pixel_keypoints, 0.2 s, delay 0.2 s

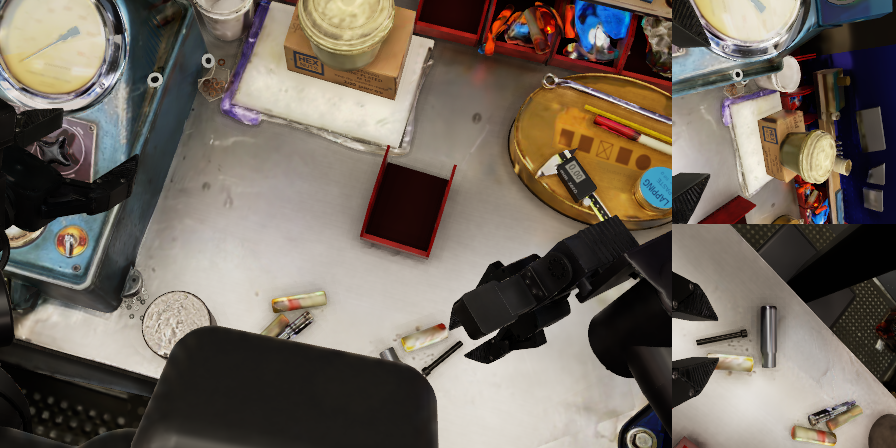R 167 142 1054, -36 44 82, -46 -85 26, 33. L -263 -102 960, 46 -46 76, 84 50 -20, 103. Camera 1156, 0 -30 -95

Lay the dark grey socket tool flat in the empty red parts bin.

R623635502620703512583681503
